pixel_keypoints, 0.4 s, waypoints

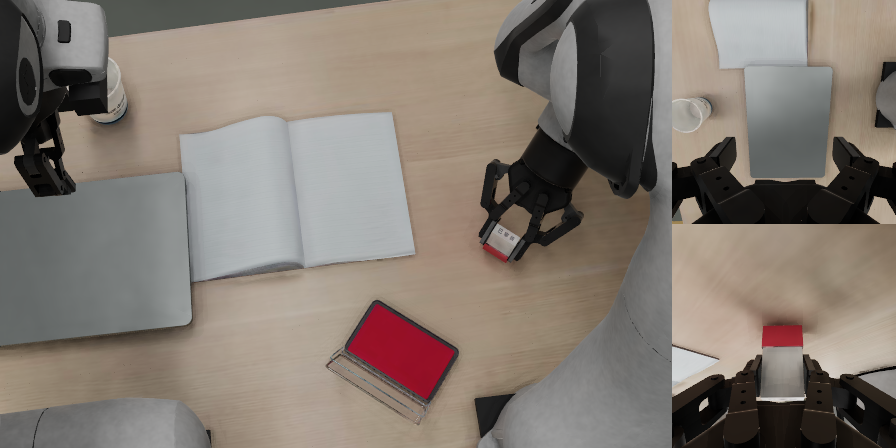R 215 20 1070, -41 78 47, 81 55 -21, 33. L -272 -78 836, 1 37 93, 11 92 -37, 85. Camera 1060, 0 -33 -94

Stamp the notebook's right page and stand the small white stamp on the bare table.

R715409502657515498671528505
